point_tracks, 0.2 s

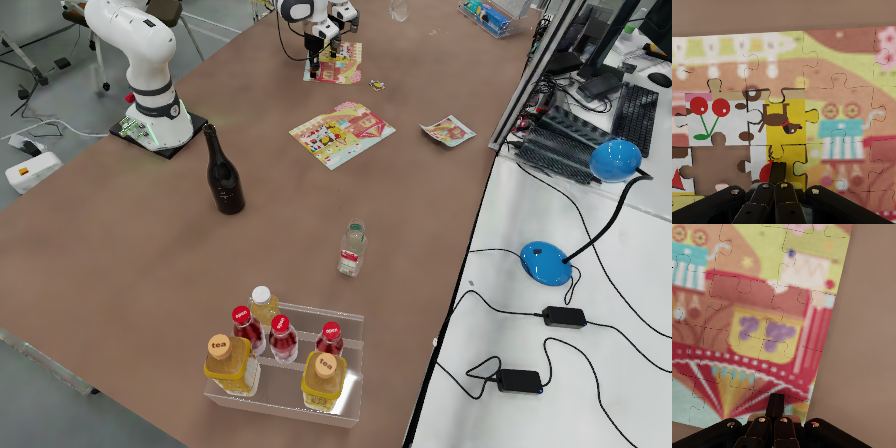R -92 -601 1442, -8 55 83, 16 83 -54, 0. L -10 -722 1534, -5 56 83, -7 83 -56, 0. Camera 873, 6 -56 -82
0: (313.8, 44.9, 1.343)
1: (312.8, 72.3, 1.448)
2: (313.4, 75.4, 1.437)
10: (335.2, 25.7, 1.434)
11: (333.6, 55.6, 1.528)
12: (333.9, 53.0, 1.539)

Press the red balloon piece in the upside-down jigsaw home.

0: (312.8, 48.2, 1.350)
1: (312.1, 75.3, 1.454)
2: (312.8, 78.4, 1.443)
10: (335.2, 25.7, 1.438)
11: (333.3, 55.4, 1.532)
12: (333.7, 52.8, 1.543)
